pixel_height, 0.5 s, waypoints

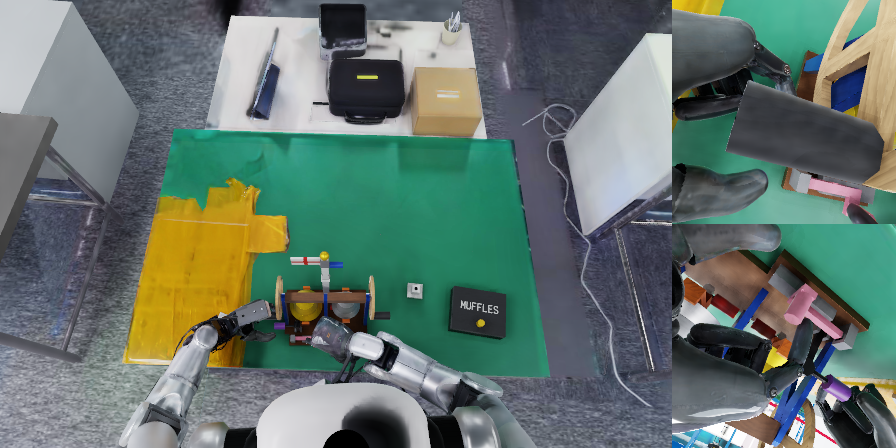R -33 1288 214, -21 96 20, -87 -27 41, 57, tips 82 124 76, 42 147 148, 26 99 68, 2 107 71, -20 113 68. L -158 1264 266, 83 47 -30, -30 -8 -95, 36, tips 53 -123 94, 5 -134 149, -8 -97 68, -29 -99 69, -49 -98 67. Camera 1326, 1 91 41, 100 -1 0

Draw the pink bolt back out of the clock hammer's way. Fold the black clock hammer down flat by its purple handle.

R328346037499500500498t500500500i500501500 L278326059500500500464t496496491i501509496
